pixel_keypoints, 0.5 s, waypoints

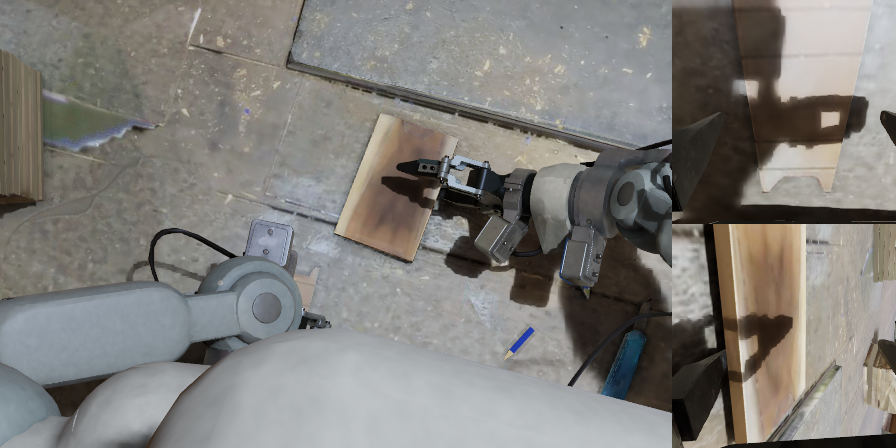R 98 -53 1180, -82 -13 55, -50 -27 -82, 96. L -78 121 1171, 0 15 99, 98 19 -3, 97. Camera 1204, 0 -16 -99

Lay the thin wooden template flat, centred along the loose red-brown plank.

R702452466635462476585414477 L430648520485671518388642518
